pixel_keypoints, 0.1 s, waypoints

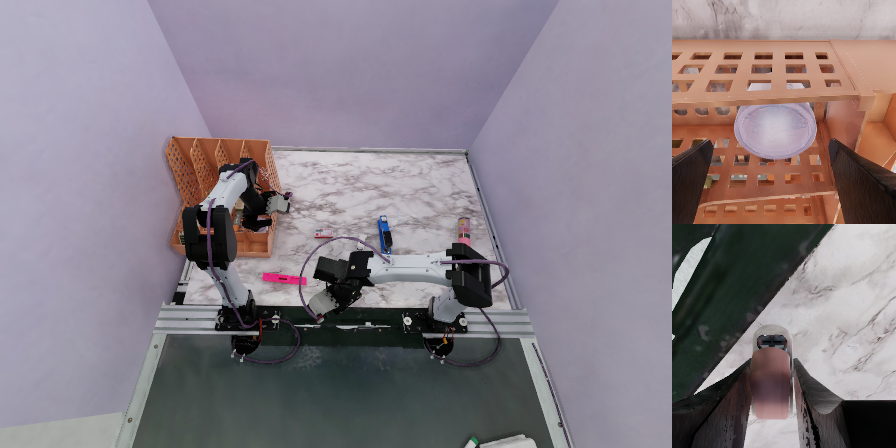R 28 234 876, -23 62 75, -62 -69 37, 26. L -279 -16 997, 21 50 84, -3 86 -51, 81. Camera 939, 2 -50 -86

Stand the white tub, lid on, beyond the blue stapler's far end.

R531573494521605498516590497 L407465500421509503426478497
